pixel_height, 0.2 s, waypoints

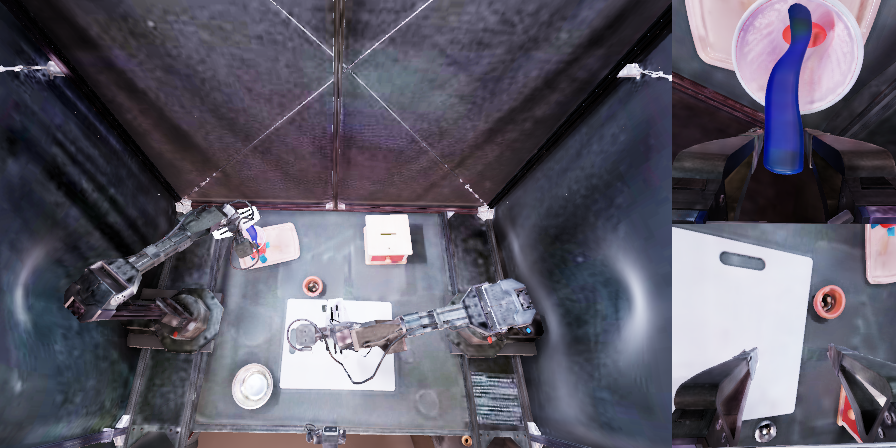R -9 948 138, -33 91 27, -10 -32 94, 64. L -292 993 467, 6 94 33, -90 19 -39, 31. Camera 1142, 1 91 42, 100 -1 0

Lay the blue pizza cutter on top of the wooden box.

L244221162500500500469
